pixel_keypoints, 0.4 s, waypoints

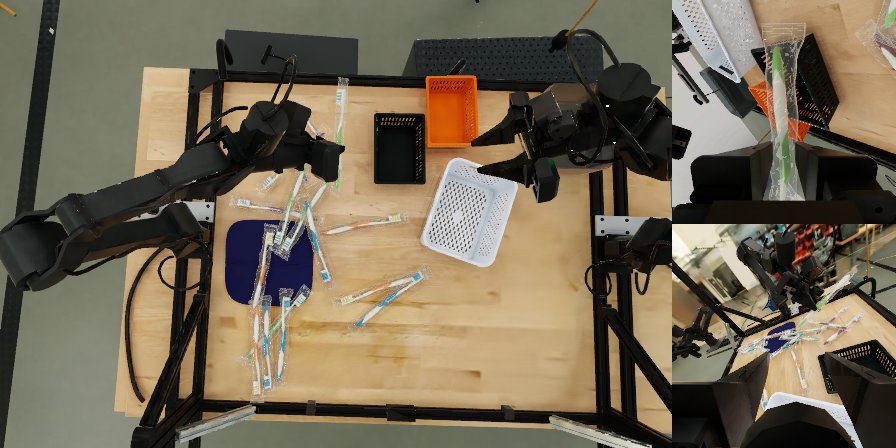R 236 -110 628, -93 18 31, 1 -85 53, 53. L 0 -141 724, 81 -19 56, -58 -38 72, 18. Camera 873, 0 -10 -100

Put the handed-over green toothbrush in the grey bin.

R667331574598370532590345553 L488393522553393443556400457
